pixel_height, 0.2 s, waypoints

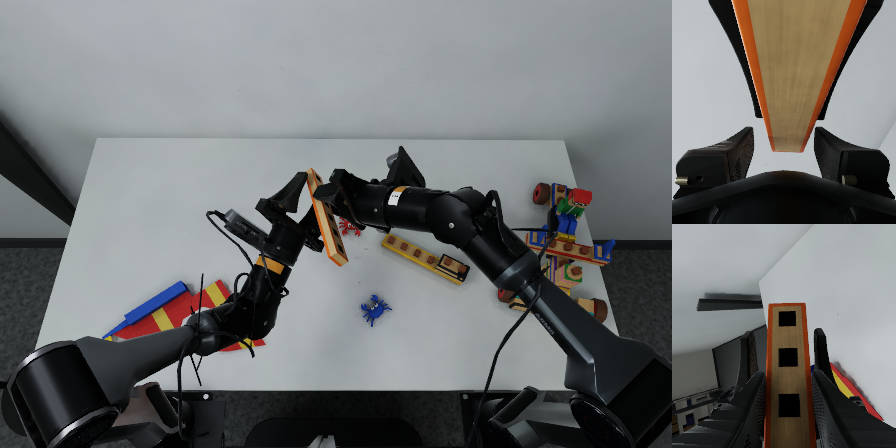R -5 579 315, -72 56 40, 55 82 -16, 31. L -35 601 344, 40 -12 91, 58 80 -15, 53. Camera 884, 1 91 42, 100 -1 0

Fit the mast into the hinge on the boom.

R329199305500500500486 L313189281499501501499
